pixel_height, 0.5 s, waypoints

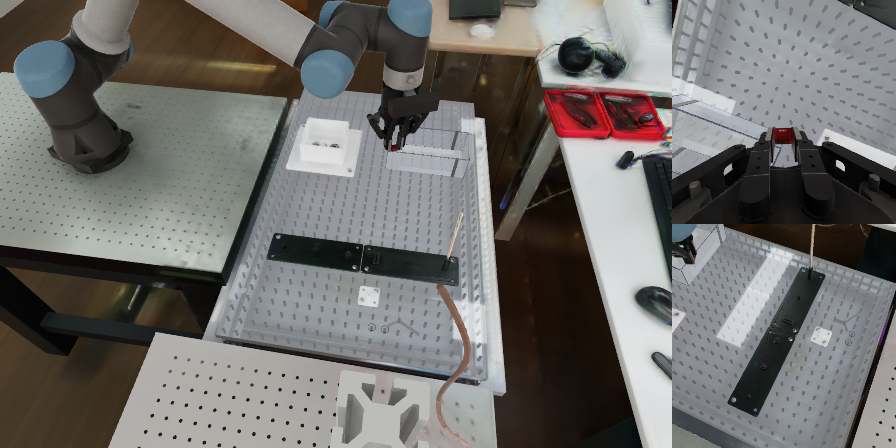R 128 630 729, 1 100 0, -97 1 -25, 18. Camera 751, 0 78 62, 100 0 0

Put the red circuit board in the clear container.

R419138068500500501482
